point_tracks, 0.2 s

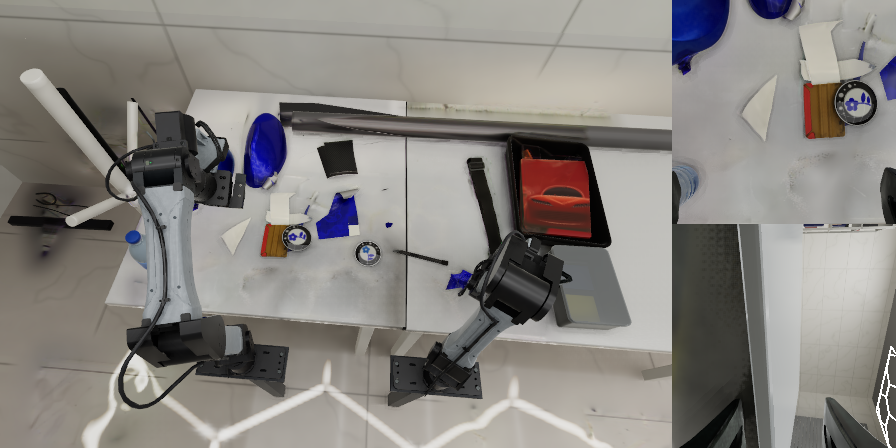R 548 140 903, 98 14 12, 18 -48 -86, 41. L -246 -65 767, 2 5 100, 100 9 -3, 98. Camera 931, 0 -50 -87
0: (514.3, 274.9, 0.889)
1: (551.1, 285.3, 0.929)
2: (568.4, 276.6, 0.877)
10: (194.5, 183.3, 0.647)
11: (246.0, 195.0, 0.765)
12: (190.0, 190.3, 0.769)

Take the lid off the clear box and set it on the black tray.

0: (514.0, 274.9, 0.890)
1: (550.8, 284.9, 0.931)
2: (567.8, 276.3, 0.879)
